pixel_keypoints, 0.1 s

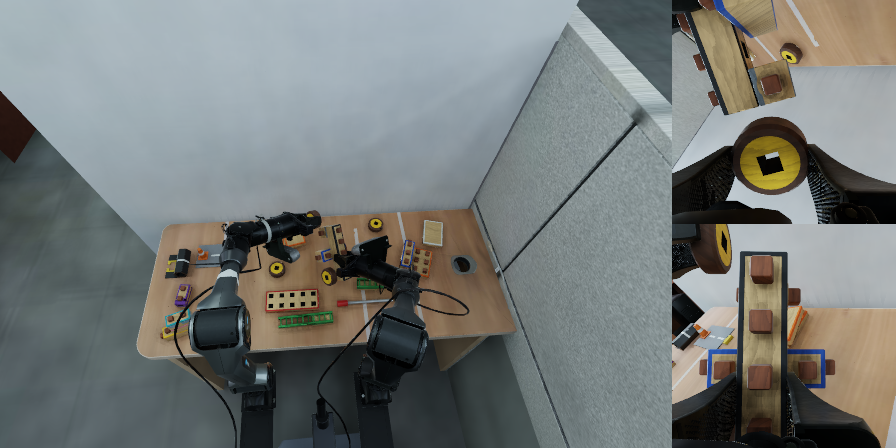R 18 91 1003, -69 -25 68, 72 -21 66, 31. L -70 -12 978, 72 -21 66, -69 -16 70, 51. Camera 1026, 0 -56 -83

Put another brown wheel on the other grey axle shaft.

R538569500504549510508546490 L440521508472505492479507522
